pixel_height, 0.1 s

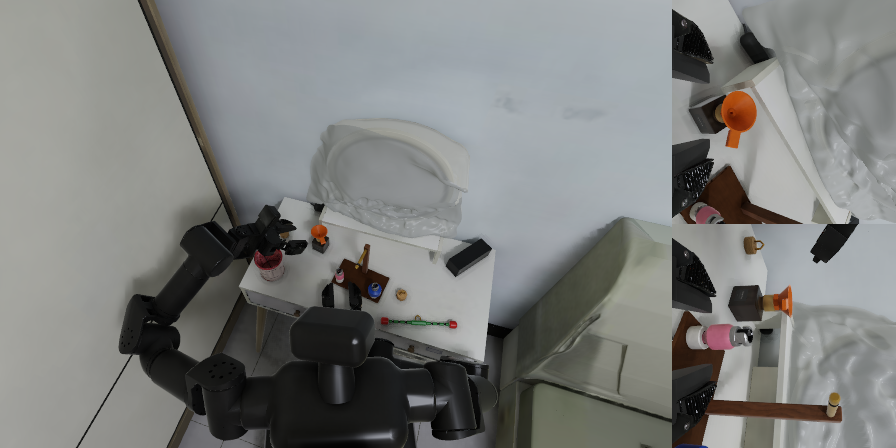R -4 1129 545, -6 5 100, 100 0 6, 48. L -134 1025 669, 62 60 50, 58 8 -81, 51. Camera 1175, -1 82 57, 100 2 0

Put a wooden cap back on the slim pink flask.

R341285046500500500499 L292231138495510506499
